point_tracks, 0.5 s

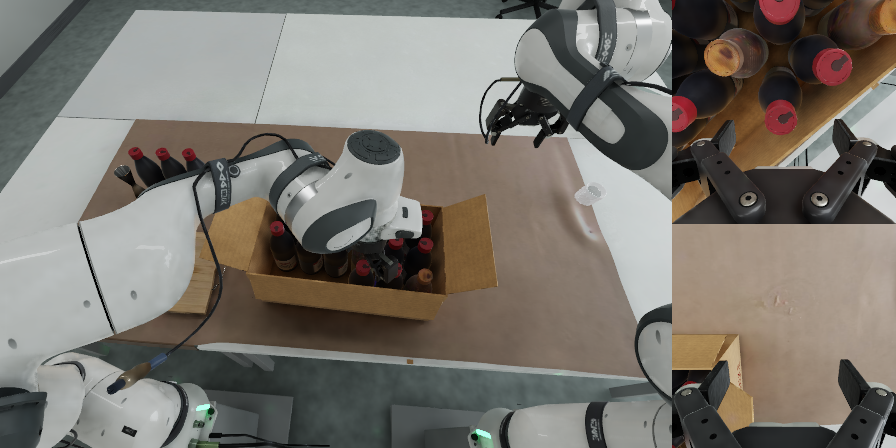R 390 -175 733, 3 52 85, 99 8 -8, 88. L 61 84 711, 3 54 84, 63 64 -43, 88. Camera 871, -1 -52 -85
0: (540.6, 98.5, 0.631)
1: (488.2, 142.8, 0.738)
2: (539.0, 146.0, 0.729)
10: (367.2, 235.0, 0.610)
11: (382.0, 281.8, 0.688)
12: (348.1, 246.7, 0.734)

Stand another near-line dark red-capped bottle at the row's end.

10: (365.8, 242.0, 0.629)
11: (379.1, 286.0, 0.709)
12: (345.9, 251.4, 0.753)
